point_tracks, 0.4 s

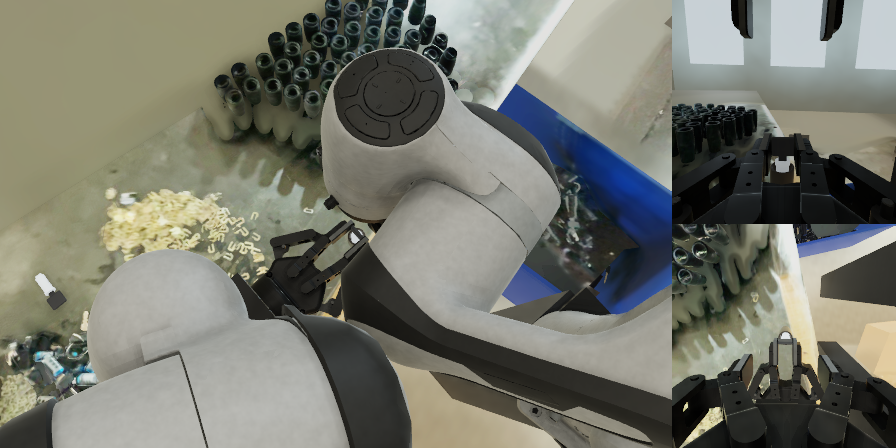R 33 -15 726, 0 20 98, 64 75 -15, 58. L 16 21 830, 75 -65 12, 66 73 -18, 20. Camera 892, 0 -20 -98
0: (370.7, 182.6, 0.609)
1: (342.6, 184.9, 0.732)
2: (387.8, 237.0, 0.720)
10: (277.1, 302.3, 0.815)
11: (359.0, 252.0, 0.826)
12: (338.3, 228.9, 0.833)

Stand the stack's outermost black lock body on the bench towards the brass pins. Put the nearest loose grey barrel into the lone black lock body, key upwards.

0: (370.8, 182.8, 0.609)
1: (342.6, 185.0, 0.732)
2: (387.9, 237.0, 0.721)
10: (277.6, 302.3, 0.824)
11: (353.5, 246.8, 0.837)
12: (343.3, 235.4, 0.840)
